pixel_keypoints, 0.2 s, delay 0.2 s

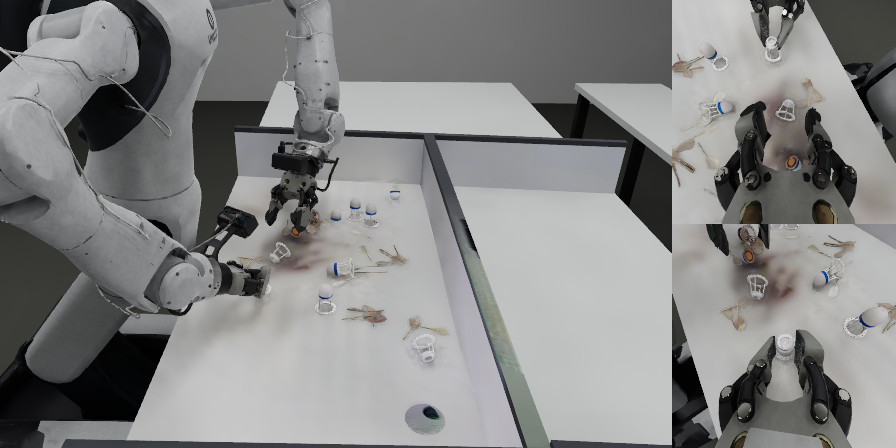R -144 103 1086, 50 7 86, 82 27 -50, 25. L -110 -2 1202, -30 88 -35, -93 -19 32, 52. Camera 653, 0 -88 -48

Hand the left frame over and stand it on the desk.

R381582502420578496428583507 L472431485434497507462512494
